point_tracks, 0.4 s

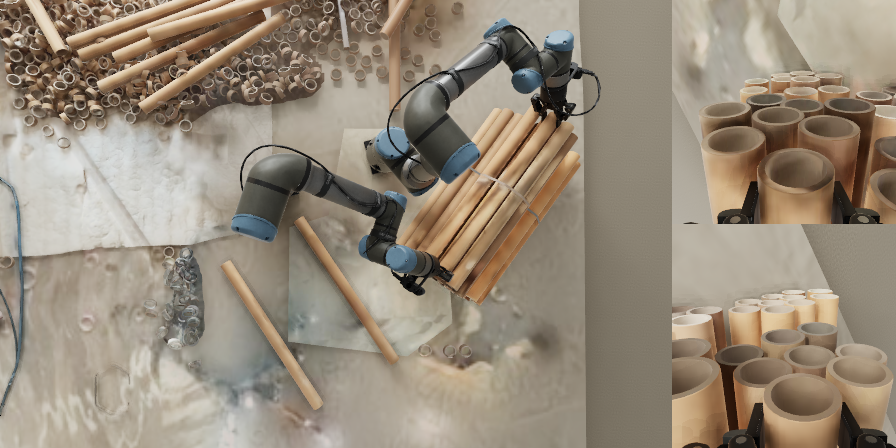R 735 -350 1379, 36 54 76, 64 45 -62, 47. L 363 158 1369, 59 21 78, -65 -46 61, 46. Camera 1624, 1 -2 -100
0: (553.3, 93.8, 1.287)
1: (541.9, 118.6, 1.400)
2: (560.9, 124.3, 1.358)
10: (428.6, 266.0, 1.275)
11: (435.2, 265.4, 1.390)
12: (451.1, 275.7, 1.349)

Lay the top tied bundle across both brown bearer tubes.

0: (564.3, 94.0, 1.254)
1: (553.2, 119.0, 1.362)
2: (560.9, 121.9, 1.349)
10: (436.3, 270.9, 1.243)
11: (443.9, 270.2, 1.351)
12: (450.5, 274.6, 1.338)
